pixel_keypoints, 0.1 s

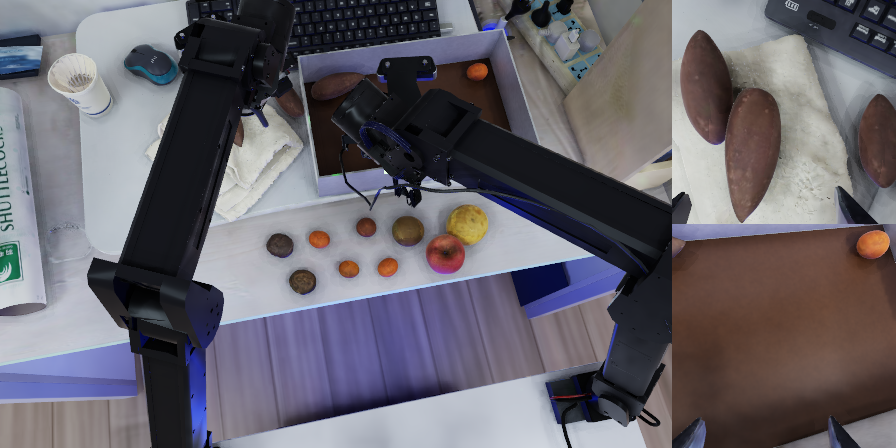R 106 -134 736, 16 -31 94, 99 1 -17, 58. L -144 -172 733, -29 -7 95, 80 -56 21, 70. Camera 821, 1 -31 -95

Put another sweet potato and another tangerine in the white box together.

R549458463520424467578421472 L403306513418304512368361510
